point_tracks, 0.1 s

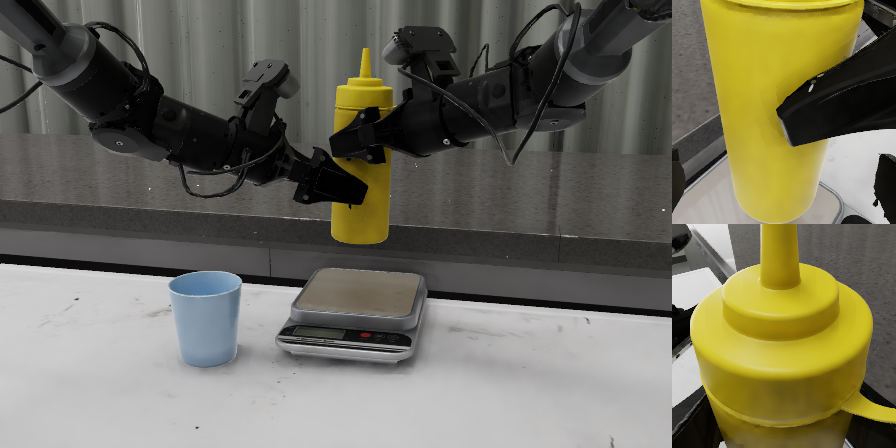R 27 -89 778, -71 11 70, 68 -18 72, 62. L -5 -46 769, 84 28 47, 42 23 -88, 100. Camera 336, 0 -96 -27
0: (453.4, 117.5, 0.695)
1: (335.8, 144.8, 0.749)
2: (385.4, 137.6, 0.807)
10: (229.4, 143.1, 0.713)
11: (356.8, 191.4, 0.717)
12: (309.9, 171.5, 0.822)

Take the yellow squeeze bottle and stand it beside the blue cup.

0: (453.4, 117.4, 0.695)
1: (339.2, 144.3, 0.753)
2: (382.5, 138.0, 0.804)
10: (245.4, 147.5, 0.722)
11: (371.0, 195.3, 0.727)
12: (322.3, 174.1, 0.832)
